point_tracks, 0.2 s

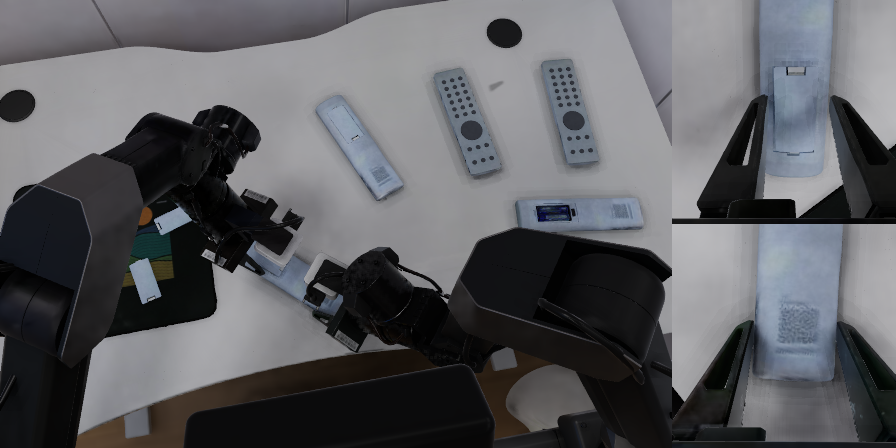R -8 102 773, -56 -5 82, 49 -82 28, 49. L -95 43 760, 38 50 78, -52 81 -27, 37. Camera 778, 0 -32 -95
0: (385.3, 314.2, 0.674)
1: (317.5, 319.8, 0.763)
2: (342.4, 276.7, 0.783)
10: (218.9, 210.0, 0.666)
11: (254.9, 273.2, 0.752)
12: (277.8, 238.7, 0.768)

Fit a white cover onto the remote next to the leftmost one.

0: (385.3, 314.1, 0.674)
1: (320.0, 315.4, 0.765)
2: (339.9, 281.0, 0.781)
10: (228.2, 215.1, 0.663)
11: (267.5, 271.5, 0.752)
12: (281.8, 250.2, 0.761)
